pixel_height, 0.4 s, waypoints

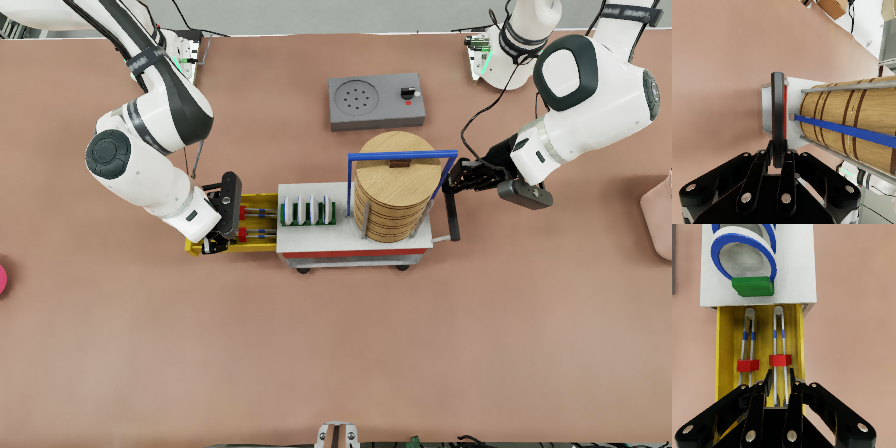R -252 776 267, 19 98 0, 3 -1 -100, 32. L 229 714 348, -58 82 -1, -82 -58 -2, 20. Camera 933, -2 94 35, 100 2 0

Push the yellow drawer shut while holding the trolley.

R230235158500500500501 L451188219500500500480
